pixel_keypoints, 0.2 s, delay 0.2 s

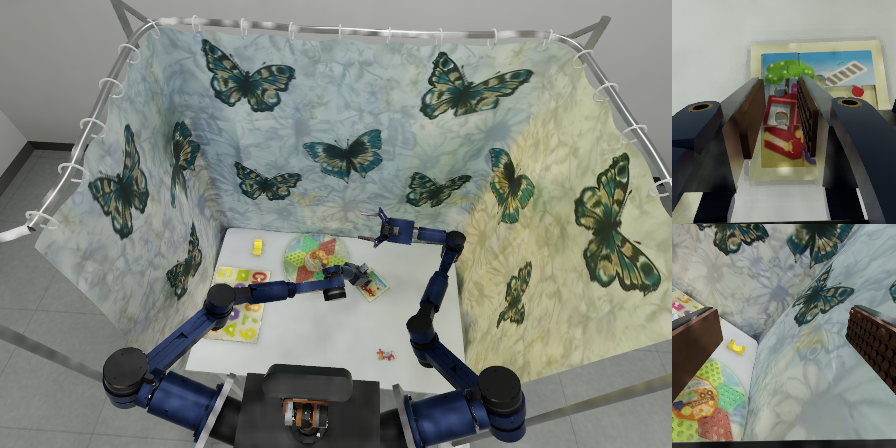R 83 4 1291, -99 -14 9, 13 -98 -12, 75. L 124 211 1504, 42 18 89, 62 66 -43, 21. Camera 1390, 2 -57 -82

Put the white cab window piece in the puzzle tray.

R557510500521525500525481500 L519576502533583503528575500
